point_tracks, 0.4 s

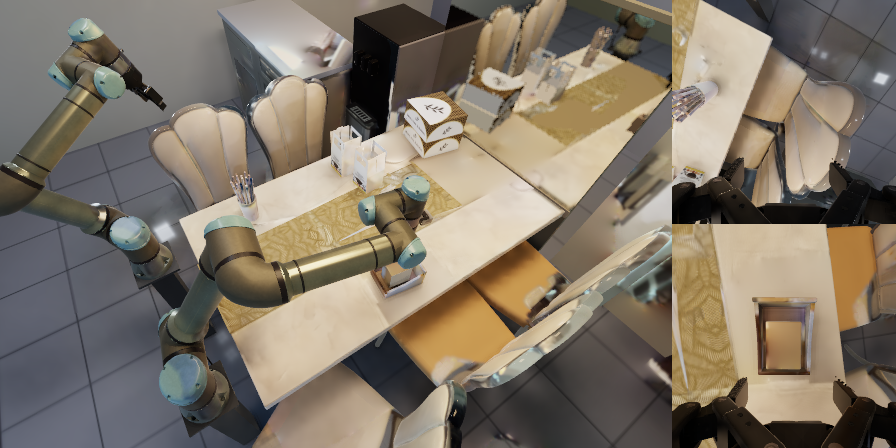R 207 90 1188, -1 61 79, 39 73 -56, 88. L -648 -432 1270, 19 35 92, -83 -44 34, 87. Camera 1212, 0 -61 -79
0: (403.3, 229.4, 1.093)
1: (389.8, 238.7, 1.218)
2: (405.4, 263.4, 1.158)
10: (131.8, 79.7, 1.160)
11: (146.3, 99.3, 1.288)
12: (165.8, 108.8, 1.251)

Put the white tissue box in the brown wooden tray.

0: (403.3, 228.5, 1.089)
1: (389.8, 238.0, 1.214)
2: (405.5, 262.7, 1.153)
10: (131.8, 79.7, 1.160)
11: (146.3, 99.3, 1.288)
12: (165.9, 108.8, 1.251)
